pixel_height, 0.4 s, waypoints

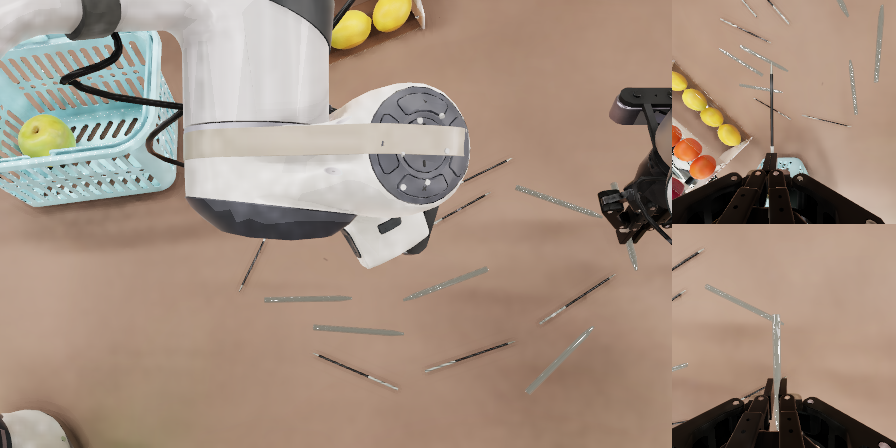R 283 763 305, -10 99 -10, 100 10 1, 8. L -102 609 335, -32 84 43, -34 32 -88, 2. Camera 851, -11 91 40, 99 12 0

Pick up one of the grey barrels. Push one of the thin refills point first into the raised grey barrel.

R639230116502421519492 L391158253528498522499
